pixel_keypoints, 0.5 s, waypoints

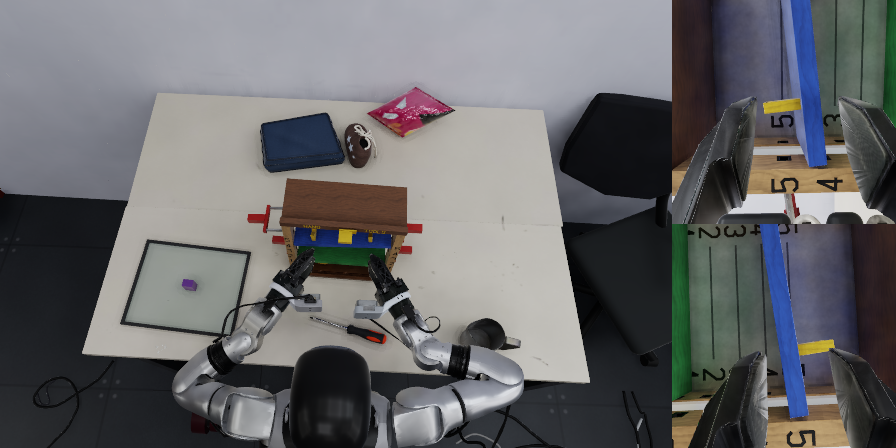R 78 81 952, -48 -81 35, 3 -41 -91, 36. L -55 72 959, 57 -74 35, -1 42 91, 44. Camera 1096, 2 -42 -91

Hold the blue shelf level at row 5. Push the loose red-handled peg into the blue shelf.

R555612515520554514522539509 L421622493444553503441536497
